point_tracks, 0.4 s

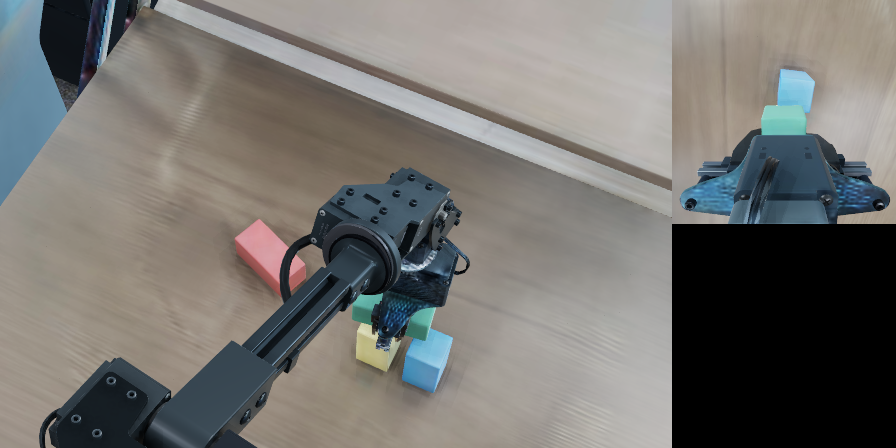R 47 61 817, -2 48 88, -30 83 -46, 30. Camera 851, 0 -46 -89
0: (408.3, 229.3, 0.711)
1: (405.2, 275.7, 0.828)
2: (387.3, 331.5, 0.805)

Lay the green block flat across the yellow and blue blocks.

0: (420.0, 249.5, 0.713)
1: (411.6, 309.8, 0.822)
2: (401.2, 331.2, 0.814)
